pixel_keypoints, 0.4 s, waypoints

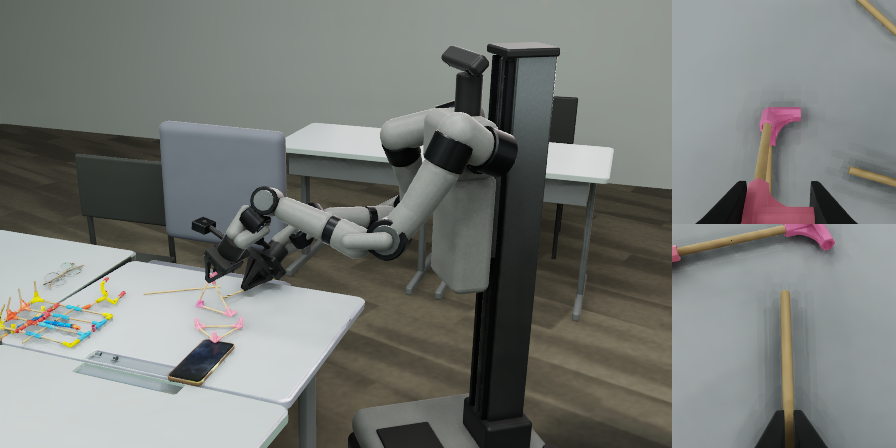R -226 155 1940, -61 72 -34, -68 -26 68, 3. L -290 124 1829, -50 66 56, 52 -29 80, 23. Base. Camera 832, 0 -94 -34

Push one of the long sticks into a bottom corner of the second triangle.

R451546492430603486425602482 L399530500382577495376582505
